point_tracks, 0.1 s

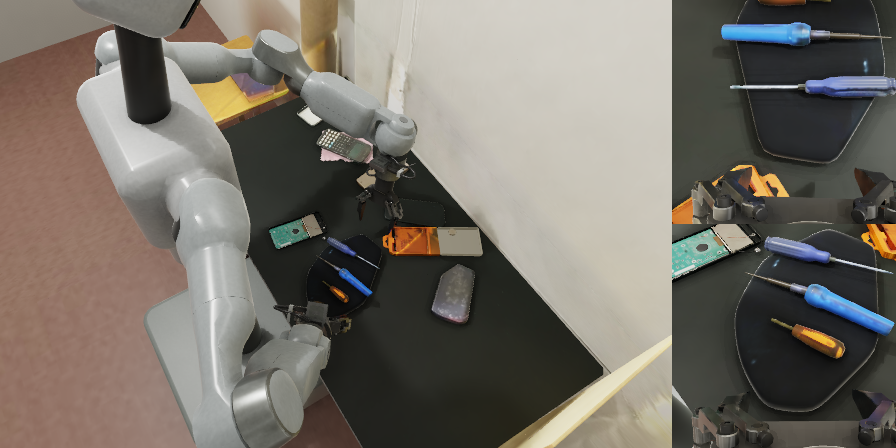R -26 223 1297, 10 -6 99, 99 14 -9, 89. L 106 5 1427, -14 78 61, -82 -43 38, 89. Camera 1286, 0 -53 -85
0: (319.1, 325.9, 1.178)
1: (304.2, 310.0, 1.302)
2: (347.2, 317.0, 1.292)
10: (383.0, 189.6, 1.354)
11: (357.9, 217.1, 1.447)
12: (391.8, 234.6, 1.406)

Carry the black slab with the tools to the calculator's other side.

0: (319.1, 326.2, 1.181)
1: (304.0, 310.4, 1.305)
2: (347.1, 317.3, 1.295)
10: (382.7, 190.7, 1.356)
11: (357.7, 218.0, 1.450)
12: (391.4, 235.5, 1.409)
